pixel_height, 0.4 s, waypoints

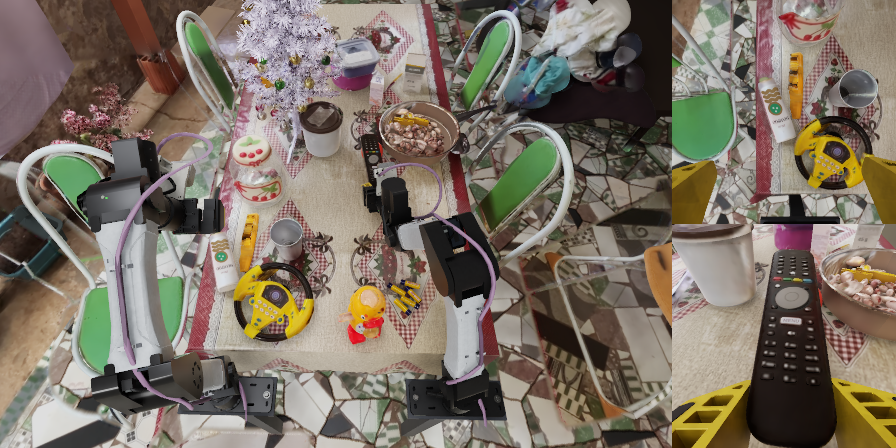R 106 863 669, -16 38 91, 98 -2 18, 47. L -292 634 413, 2 89 46, 100 -2 1, 94. Camera 945, -1 85 53, 100 1 0

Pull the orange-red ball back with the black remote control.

R379184090496501500456 L189219311
